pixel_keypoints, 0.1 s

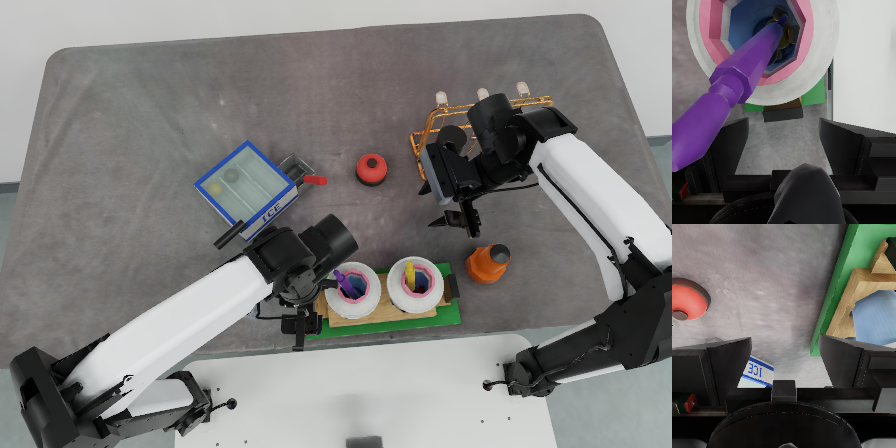R 164 -29 709, -50 38 77, 14 92 -37, 61. L -45 122 669, 5 35 94, -3 94 -35, 62. Camera 796, -1 -35 -94

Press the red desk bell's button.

R632409512578425514587490513 L463586500
